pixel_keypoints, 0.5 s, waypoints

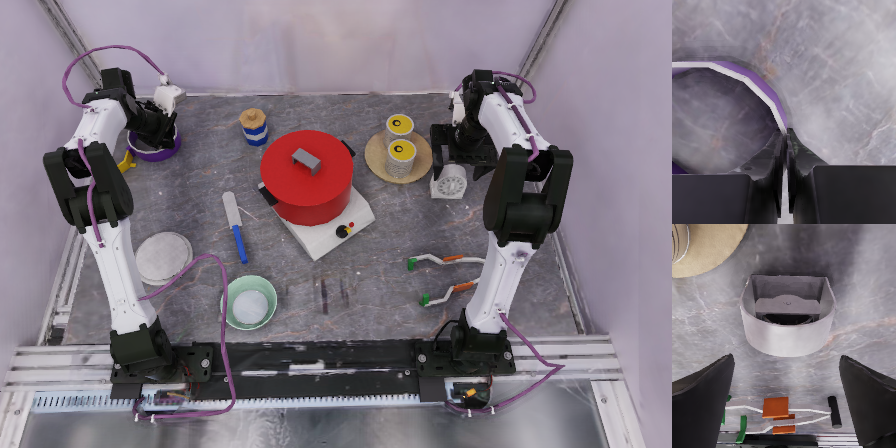R 284 -120 980, -3 32 95, 100 3 2, 87. L -431 -212 1081, 32 -2 95, 81 53 -26, 4. Camera 903, 1 -47 -88

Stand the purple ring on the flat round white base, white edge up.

R636387500596423500642425500 L287347424328365433324361431
